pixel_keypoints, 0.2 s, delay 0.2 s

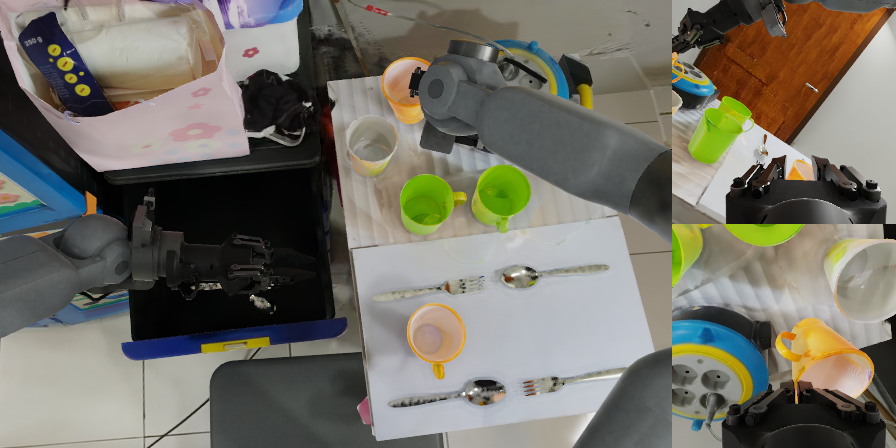R 158 -219 1074, 6 -23 97, -98 -21 1, 6. L -40 60 944, 99 5 11, 5 62 -78, 30. Camera 1373, 0 -26 -97

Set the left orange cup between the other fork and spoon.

R651273403634290418621295417 L356639508436670568428615556
